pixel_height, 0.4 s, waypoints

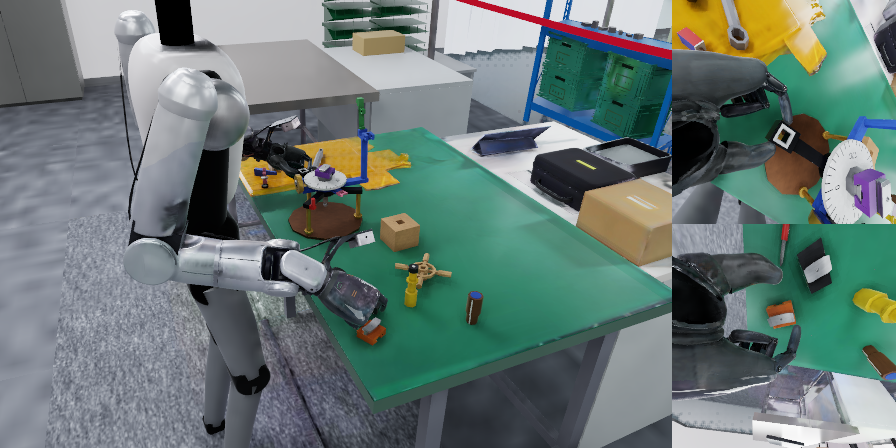R 68 712 883, 28 88 38, 84 -4 -54, 59, tips 84 123 77, 42 146 148, 26 99 68, 2 107 72, -20 113 68. L -97 666 1438, 50 35 -79, -85 0 -53, 30, tips 51 -124 90, 6 -132 147, -8 -97 68, -29 -99 69, -49 -97 67. Camera 768, 0 51 86, 100 0 0

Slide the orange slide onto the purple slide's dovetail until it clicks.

R372320043505515502505t500500500i500499500m500500500r500500500 L302170102500500500470t500500500i500500500l500500500
